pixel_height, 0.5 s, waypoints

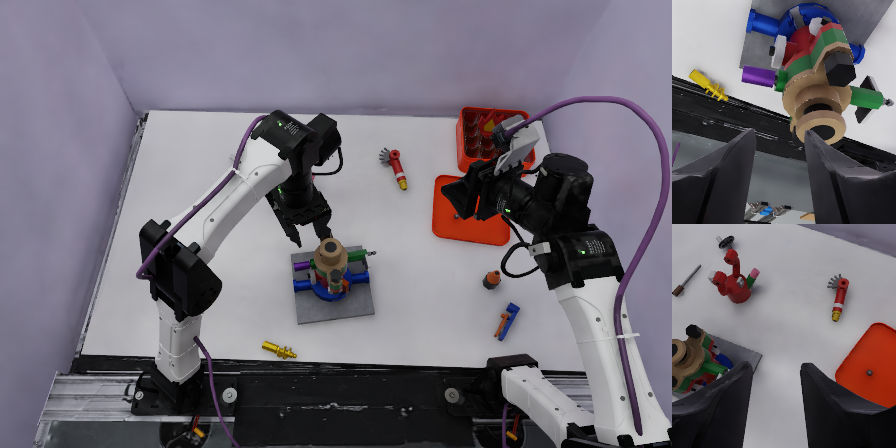R 207 626 450, -53 31 79, 85 14 51, 34. L -52 753 424, -2 100 4, 88 0 47, 35. Camera 965, 0 86 51, 100 0 0

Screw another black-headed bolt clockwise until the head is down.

R457184340501499500499 L317220202514466498501
